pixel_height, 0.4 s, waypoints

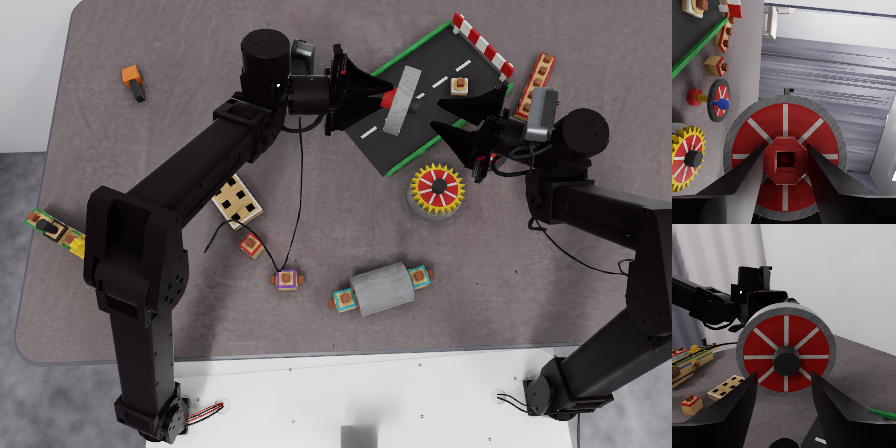R 158 568 347, -94 -6 34, 33 13 94, 41. L 72 565 380, 99 11 9, 10 -99 12, 32. Camera 765, 0 95 30, 100 0 0

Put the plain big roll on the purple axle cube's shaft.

R438114196501500500499 L383095199501500500468
